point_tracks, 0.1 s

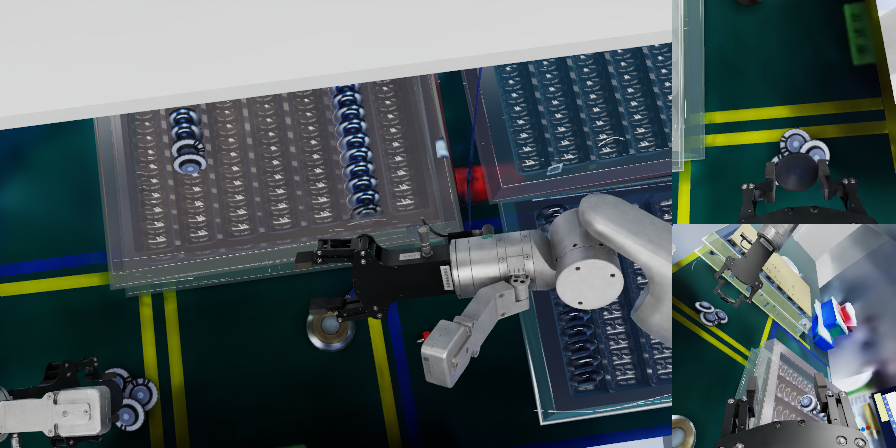R -17 59 834, -97 12 22, -23 -80 -56, 53. L -262 195 935, 53 6 85, 11 98 -14, 40. Camera 1021, 0 -22 -98
0: (438.7, 270.3, 0.808)
1: (327.5, 310.0, 0.855)
2: (310.2, 254.9, 0.814)
10: (9.6, 412.1, 0.833)
11: (103.8, 425.4, 0.931)
12: (99.9, 371.2, 0.939)

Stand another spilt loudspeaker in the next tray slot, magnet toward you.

0: (438.5, 270.5, 0.808)
1: (327.3, 310.1, 0.855)
2: (310.0, 254.9, 0.814)
10: (20.8, 391.8, 0.824)
11: (111.5, 404.9, 0.924)
12: (114.0, 360.0, 0.927)
